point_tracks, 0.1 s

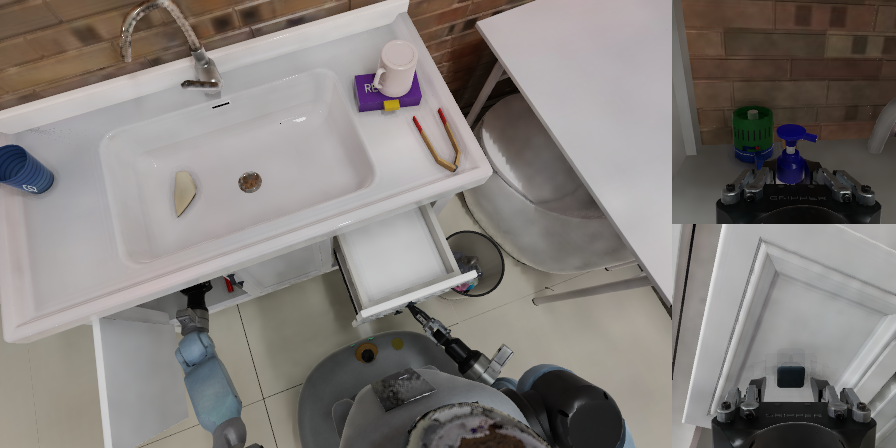R 196 215 970, -68 -63 36, 34 17 93, 50. L -449 116 1215, -21 -79 58, 98 -21 6, 30. Camera 1339, 0 -30 -95
0: (449.2, 342.5, 0.927)
1: (410.2, 308.1, 0.938)
2: (414.2, 307.0, 1.003)
10: (196.2, 293.4, 1.145)
11: (204.2, 258.5, 1.216)
12: (188.9, 261.8, 1.213)

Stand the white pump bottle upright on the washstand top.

0: (449.1, 342.5, 0.927)
1: (410.1, 308.1, 0.938)
2: (414.2, 307.1, 1.003)
10: (195.0, 292.9, 1.141)
11: (198.2, 258.6, 1.210)
12: (191.9, 260.0, 1.209)
